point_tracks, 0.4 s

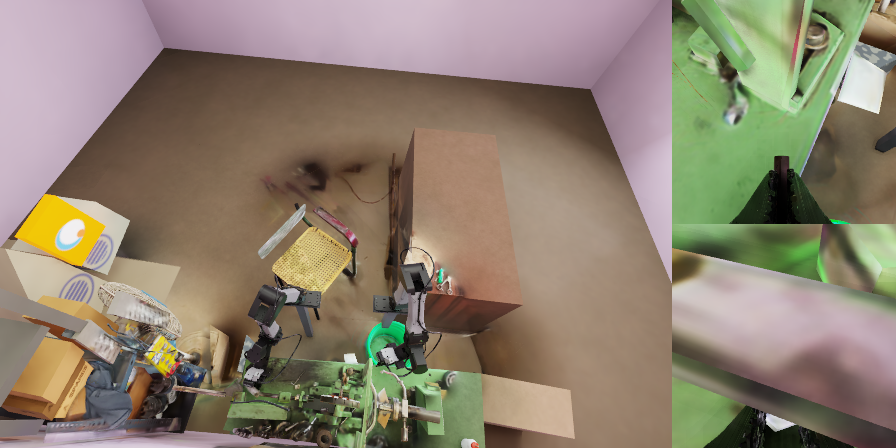R -332 685 1286, -20 98 -8, -98 -19 11, 18. L 186 585 1306, -70 59 40, -35 -78 52, 7. Camera 1470, 0 -52 -85
0: (261.6, 360.8, 1.295)
1: (259.8, 391.4, 1.284)
2: (250.9, 389.1, 1.288)
10: (403.1, 351.6, 1.259)
11: (379.1, 360.6, 1.313)
12: (381.9, 367.1, 1.299)

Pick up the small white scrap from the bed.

0: (261.4, 348.8, 1.293)
1: (256.9, 379.7, 1.276)
2: (248.7, 376.8, 1.281)
10: (381.4, 334.0, 1.260)
11: (358.8, 345.1, 1.312)
12: (361.5, 350.6, 1.300)
